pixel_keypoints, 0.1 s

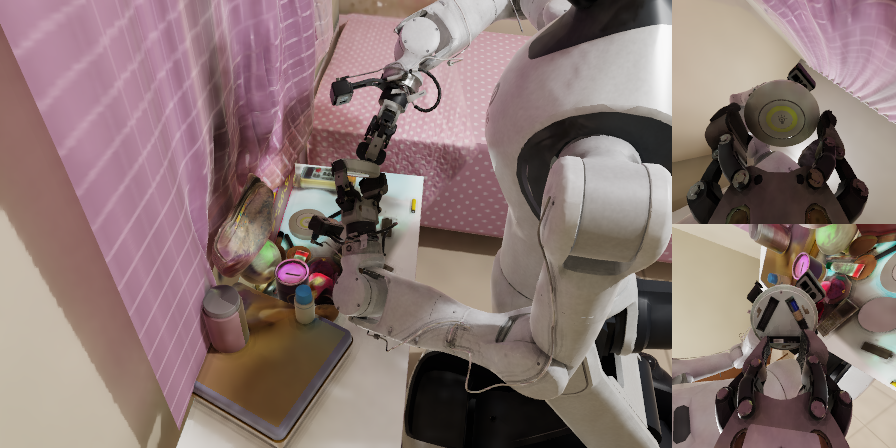R 64 -127 1064, -39 92 -8, -8 5 100, 40. L 39 -107 1060, -6 -96 26, -67 -15 -73, 94. Camera 936, -1 -71 -71

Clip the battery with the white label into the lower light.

R557321500535401507532407493 L525506501508410513533423489
